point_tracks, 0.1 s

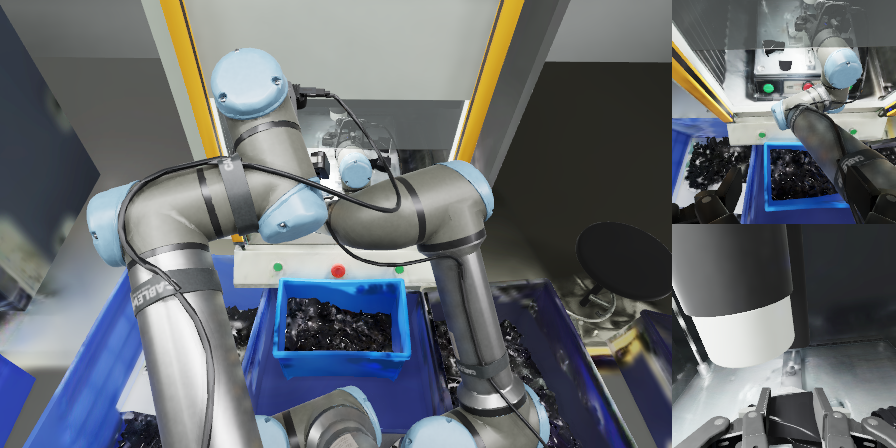R 22 -275 1244, -7 -51 86, 99 7 12, 40. L -84 -77 717, 3 20 98, 100 2 -3, 87. Camera 844, 1 -64 -77
0: (347.1, 147.3, 1.141)
1: (333.5, 132.7, 1.240)
2: (352.9, 134.5, 1.247)
10: (276.2, 155.0, 0.599)
11: (318.5, 180.3, 0.715)
12: (257.7, 179.5, 0.718)

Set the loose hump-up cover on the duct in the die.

0: (347.3, 148.6, 1.145)
1: (331.4, 134.1, 1.244)
2: (355.6, 136.5, 1.253)
10: (276.2, 155.0, 0.599)
11: (318.5, 180.3, 0.715)
12: (257.6, 179.4, 0.718)
